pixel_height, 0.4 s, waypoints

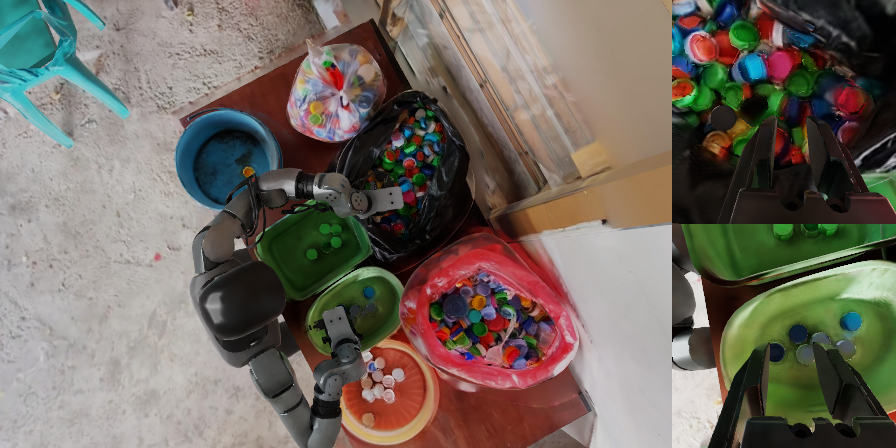R 5 1340 -138, -17 88 44, 95 2 32, 34. L 121 1344 142, 56 82 7, 13 -1 -99, 23. Camera 1454, 0 100 7, 100 0 0

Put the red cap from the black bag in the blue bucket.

R338322114500500500501 L385203091499487511525
